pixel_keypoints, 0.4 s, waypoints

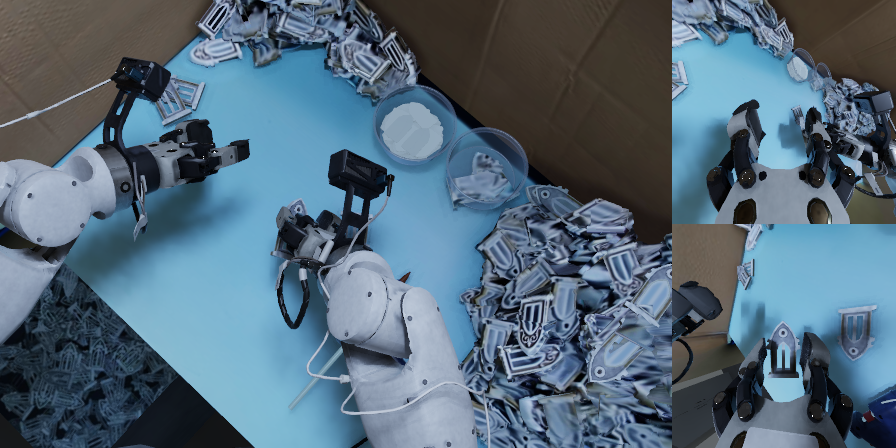R -48 -4 972, -40 -42 82, 79 30 53, 48. L -139 -98 935, 71 -31 64, 70 22 -67, 60. Camera 1022, 0 -30 -95

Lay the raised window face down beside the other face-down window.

R472535520452491549471497517 L316374503410352528360322508
